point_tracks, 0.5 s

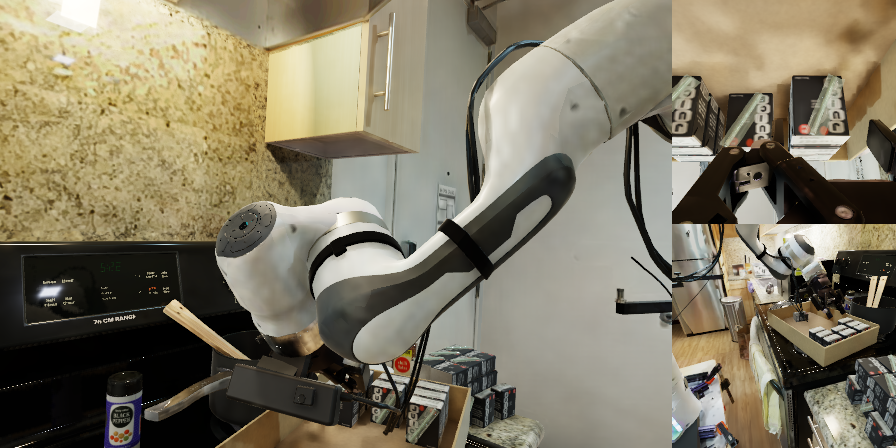R -3 247 619, 25 71 66, -92 -5 40, 64. Camera 325, 5 -100 0
0: (311.3, 346.2, 0.541)
1: (360.0, 393.0, 0.603)
2: (309.3, 381.6, 0.636)

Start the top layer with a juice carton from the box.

0: (315.1, 359.2, 0.552)
1: (361.8, 404.0, 0.614)
2: (311.8, 392.0, 0.647)
